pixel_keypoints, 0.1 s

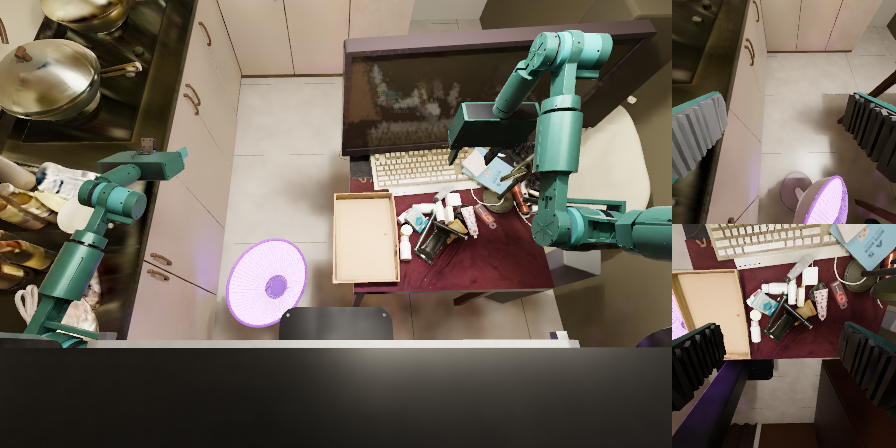R 323 -158 774, 0 38 93, 100 0 0, 80. L -452 -193 861, 1 -46 89, 100 0 -1, 80. Base. Camera 1010, 0 -37 -93

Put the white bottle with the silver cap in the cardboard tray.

R652361519610408517650408517 L312418517354398515318398515 B500500500
